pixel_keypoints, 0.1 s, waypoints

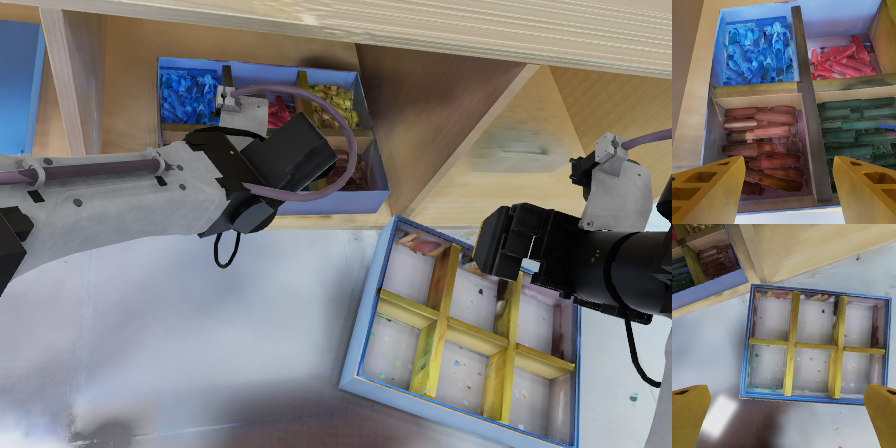R 197 34 516, -15 0 99, 95 28 14, 94. L -142 -81 693, -30 -34 89, 94 5 34, 54. Camera 691, 29 -46 -84

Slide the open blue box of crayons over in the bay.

L418435517428393509374389512
